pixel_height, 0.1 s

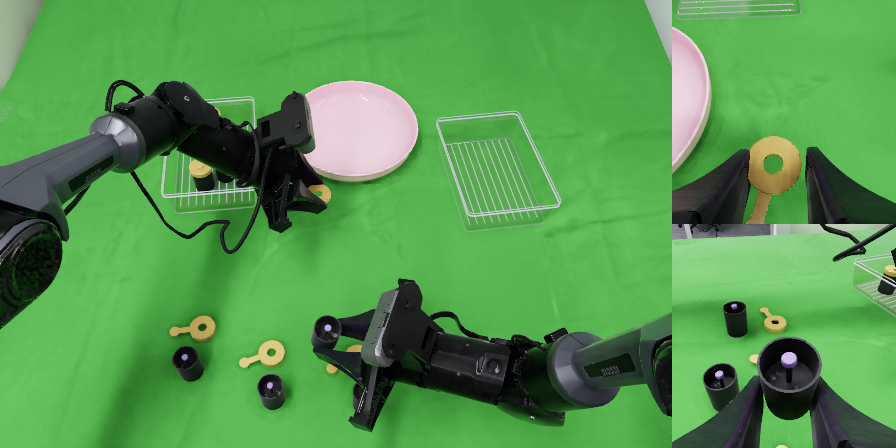R -9 596 265, -86 36 35, 35 -7 93, 27. L -25 599 473, 69 72 11, 13 4 -99, 31. Camera 688, 0 82 57, 100 0 0

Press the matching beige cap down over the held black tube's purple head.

R328338092500500500486 L322224124501516507487
